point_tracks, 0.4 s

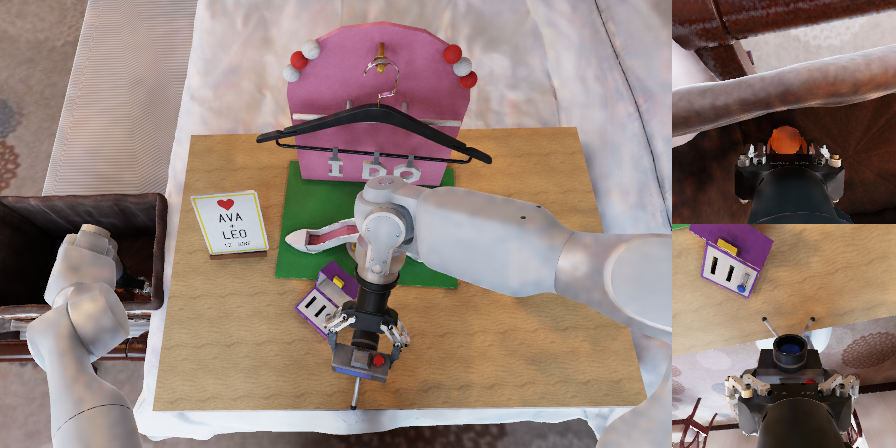R 44 236 817, -11 86 49, 97 19 -13, 96. L -511 186 1249, 2 42 91, -98 -15 9, 51. Camera 1077, -2 -41 -91
0: (371.0, 306.8, 0.758)
1: (328.5, 353.3, 0.825)
2: (394.4, 368.5, 0.810)
10: (123.0, 280.3, 1.140)
11: (130.0, 292.2, 1.252)
12: (155.4, 296.5, 1.245)

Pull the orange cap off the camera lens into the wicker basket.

0: (367.8, 301.2, 0.762)
1: (333.2, 350.7, 0.828)
2: (391.9, 357.4, 0.821)
10: (122.9, 280.3, 1.139)
11: (132.2, 292.7, 1.251)
12: (152.8, 296.2, 1.245)
